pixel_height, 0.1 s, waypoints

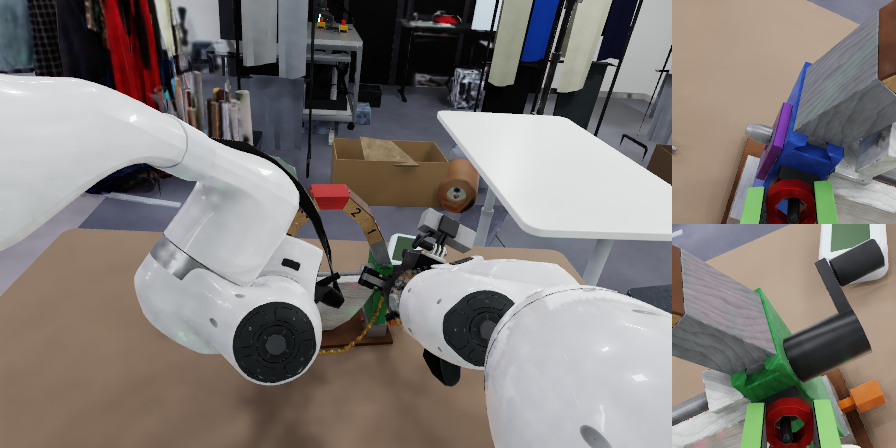R 112 453 611, -12 50 86, 93 36 -9, 27. L -75 455 583, -12 52 85, 86 -37 34, 27. Camera 593, 3 49 87, 100 -6 0

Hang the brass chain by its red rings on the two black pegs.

R388287137500500500473 L270294136500500500473
